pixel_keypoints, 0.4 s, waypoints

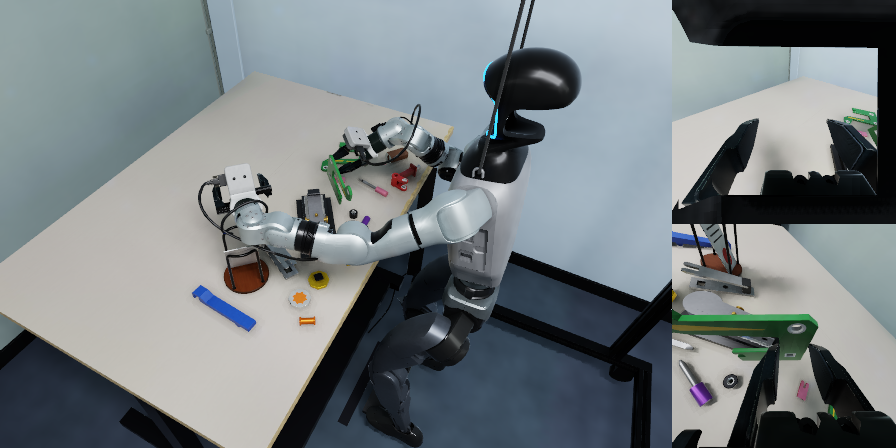R -1 -146 1124, -85 44 29, -33 -88 34, 32. L -207 -92 966, -31 -59 75, 95 -22 22, 82. Camera 843, 1 -69 -73

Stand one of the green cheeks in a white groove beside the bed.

R542396498498429502497419496 L413484500
